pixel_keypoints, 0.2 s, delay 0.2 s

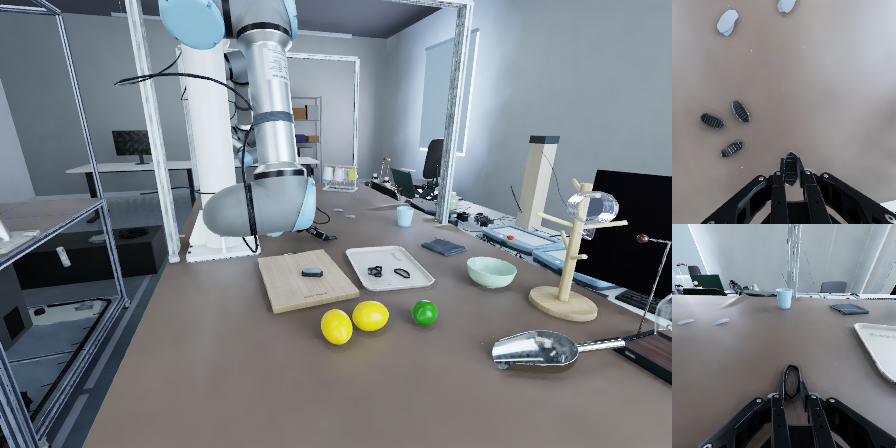R -46 51 1306, 73 43 52, 44 28 -85, 29. L -253 -92 1579, 0 95 31, 13 30 -94, 21. Camera 464, 0 -95 -31

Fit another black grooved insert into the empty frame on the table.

R466501499487519490490520508 L449434501450470508450468495
